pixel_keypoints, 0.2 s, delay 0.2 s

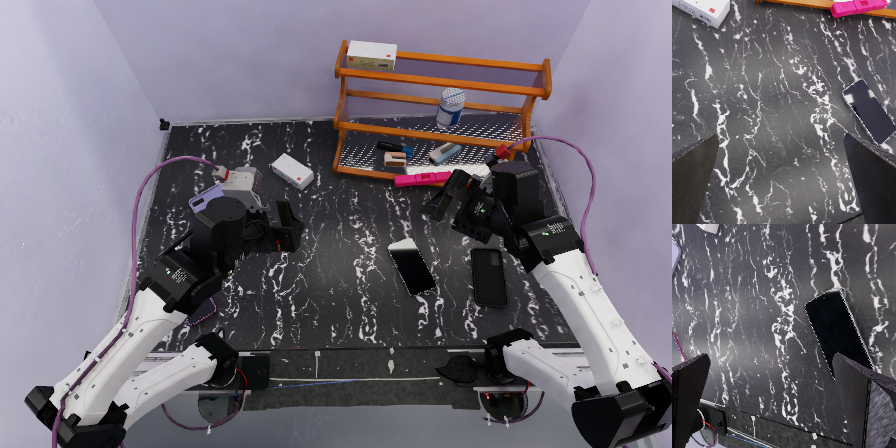R 216 -17 827, -36 -28 89, 82 36 45, 91. L -112 -3 796, 38 -50 78, 91 6 -40, 91. Camera 940, -4 -50 -86

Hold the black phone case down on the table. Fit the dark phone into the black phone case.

R654507520593486527633511517 L397573532447522551397524528
